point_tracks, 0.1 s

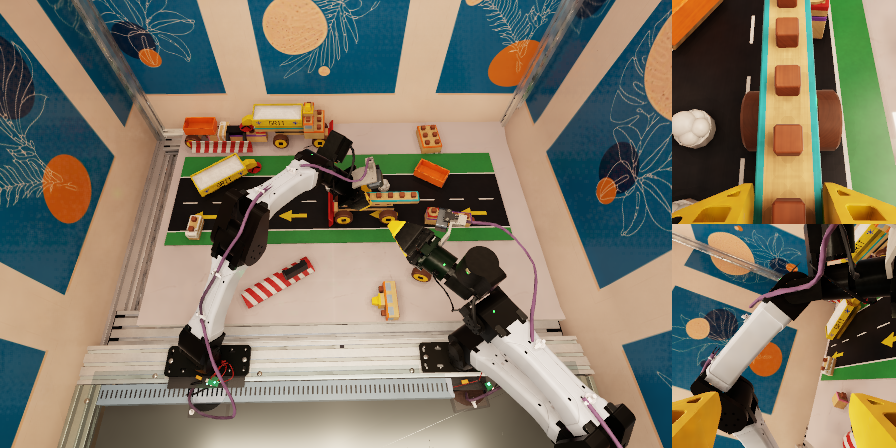R 124 13 766, -74 -59 32, 24 22 95, 65. L 88 -75 1030, 72 33 62, 2 88 -48, 31. Camera 943, 0 -50 -87
0: (444.2, 266.7, 0.727)
1: (394.2, 225.7, 0.725)
2: (397.6, 234.0, 0.806)
10: (337.0, 179.6, 0.955)
11: (368.3, 204.7, 1.017)
12: (367.3, 189.3, 1.042)

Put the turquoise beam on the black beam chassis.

0: (444.1, 266.7, 0.727)
1: (394.1, 225.7, 0.725)
2: (397.6, 234.0, 0.806)
10: (336.6, 181.6, 0.960)
11: (367.3, 201.9, 1.030)
12: (366.8, 195.9, 1.039)
